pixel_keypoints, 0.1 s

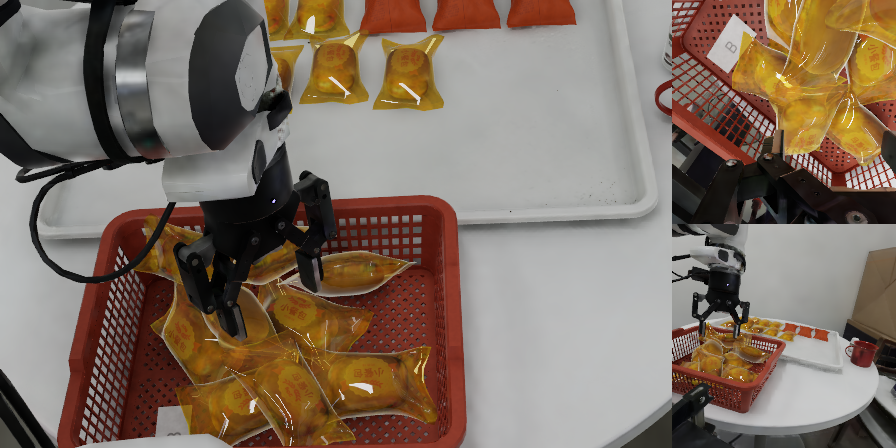R -51 71 903, 15 80 58, 77 -46 44, 76. Camera 855, -12 -64 -76

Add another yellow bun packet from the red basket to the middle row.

R409477484388688490481612483
